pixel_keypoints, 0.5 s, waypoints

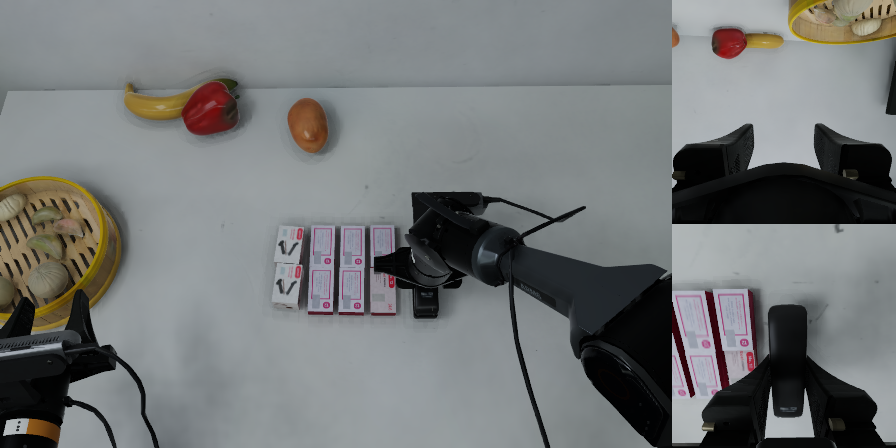R 125 73 852, 4 29 96, 100 -1 -4, 33. L -305 90 652, -12 -77 63, -99 14 -2, 52. Camera 830, -3 -43 -90

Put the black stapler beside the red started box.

R590544511564571510597572511 L198783500184631500254617500
